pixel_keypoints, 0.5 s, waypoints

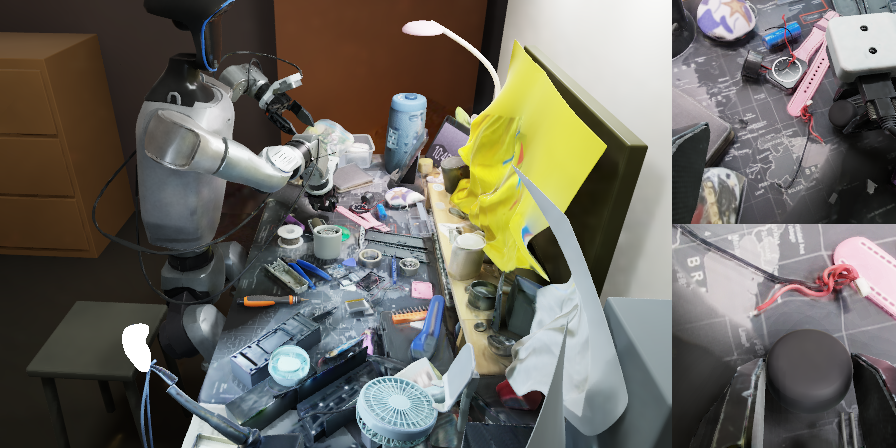R -27 -36 1270, 12 51 85, 96 16 -23, 31. L -80 -226 1266, 73 68 -5, -43 41 -81, 82. Camera 644, 0 -86 -51

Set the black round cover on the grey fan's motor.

R482439502480480502497484505 L430306500
